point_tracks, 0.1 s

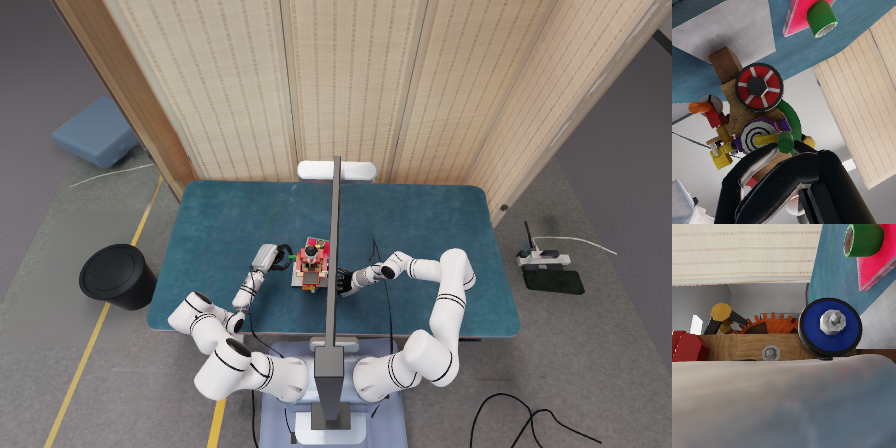R -38 177 1281, -74 -57 35, -2 55 84, 47, tips -27 90 128, -43 128 148, -35 73 84, -48 74 69, -61 80 56. L -166 125 1284, 98 5 21, 3 -99 11, 14, tips 24 94 109, 52 112 135, 44 73 82, 57 75 69, 70 80 55. Camera 1303, 1 -54 -84
0: (350.3, 292.0, 1.239)
1: (325.8, 267.5, 1.253)
2: (325.9, 275.2, 1.309)
3: (-0.027, 0.090, 0.128)
4: (-0.043, 0.128, 0.148)
5: (-0.035, 0.073, 0.084)
6: (-0.048, 0.074, 0.069)
7: (-0.061, 0.080, 0.056)
10: (258.6, 256.5, 1.258)
11: (291.7, 253.1, 1.285)
12: (291.3, 262.1, 1.282)
13: (0.024, 0.094, 0.109)
14: (0.052, 0.112, 0.135)
15: (0.044, 0.073, 0.082)
16: (0.057, 0.075, 0.069)
17: (0.070, 0.080, 0.055)

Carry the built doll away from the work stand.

0: (350.3, 292.0, 1.239)
1: (325.9, 270.3, 1.273)
2: (325.9, 272.6, 1.290)
4: (-0.043, 0.127, 0.148)
10: (259.3, 255.7, 1.263)
11: (292.3, 253.9, 1.289)
12: (292.0, 259.3, 1.287)
13: (0.025, 0.094, 0.110)
